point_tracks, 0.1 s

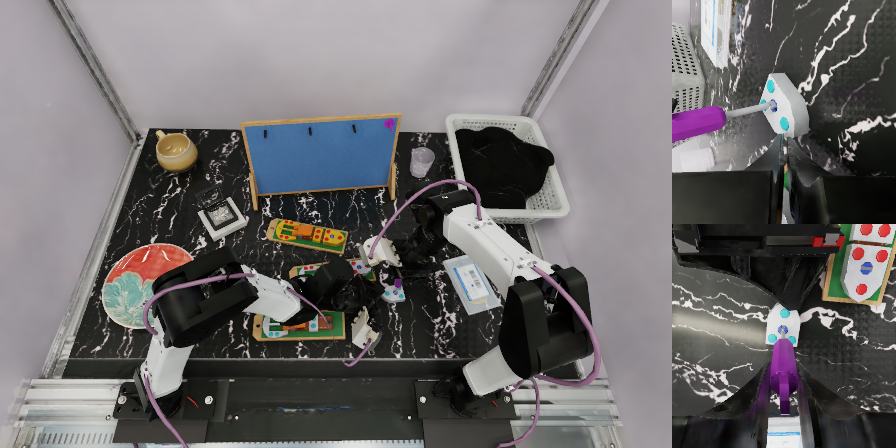R 146 116 860, -45 58 68, -27 -81 52, 17. L 104 163 922, 86 20 47, -44 77 47, 0. Camera 889, 2 -54 -84
0: (435.6, 246.9, 0.779)
1: (405.0, 283.8, 0.850)
2: (399.0, 269.3, 0.869)
10: (336.3, 286.3, 0.866)
11: (377.7, 295.5, 0.927)
12: (381.9, 289.8, 0.918)

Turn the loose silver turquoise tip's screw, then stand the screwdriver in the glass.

0: (439.1, 245.5, 0.758)
1: (405.1, 278.7, 0.836)
2: (402.3, 270.1, 0.847)
10: (334.9, 289.1, 0.871)
11: (374.7, 299.5, 0.935)
12: (379.1, 293.8, 0.927)
